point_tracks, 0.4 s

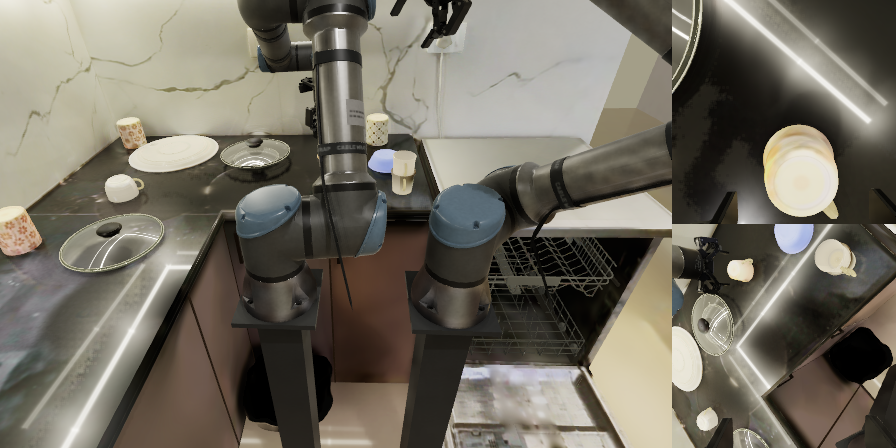R 137 -362 728, -38 50 78, 59 78 -22, 87. L -32 -302 1307, 2 82 57, 77 -38 51, 87. Camera 579, -3 -82 -57
0: (447.0, -33.5, 0.635)
1: (391.0, 12.7, 0.740)
2: (427.0, 51.0, 0.717)
10: (325.2, 98.8, 1.238)
11: (338.7, 130.6, 1.334)
12: (313.8, 138.8, 1.279)

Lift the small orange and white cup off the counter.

0: (447.0, -33.5, 0.635)
1: (391.0, 12.7, 0.740)
2: (426.9, 51.1, 0.717)
10: (324.7, 103.6, 1.248)
11: (338.2, 134.3, 1.345)
12: (314.6, 143.5, 1.288)
